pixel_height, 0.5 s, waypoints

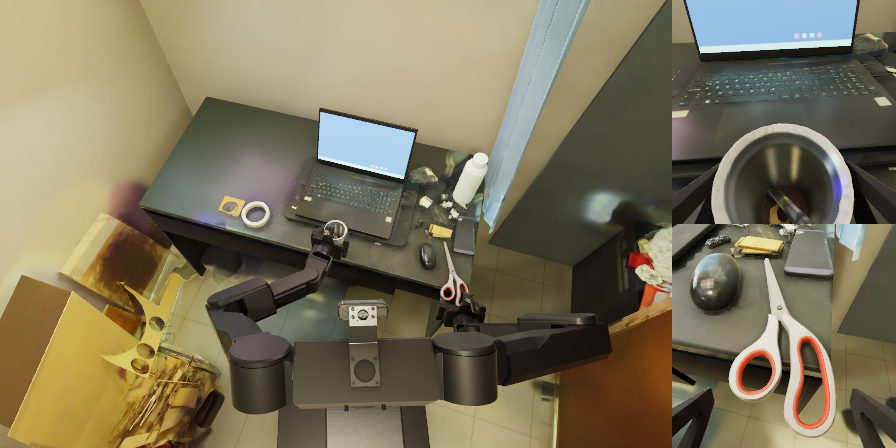R 379 1265 400, 9 52 85, 100 -1 -9, 98. L -17 1208 629, 33 32 89, 94 1 -35, 81. Camera 1298, -1 88 48, 100 1 0

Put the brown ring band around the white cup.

R457301033500500500502 L335239033498499500495
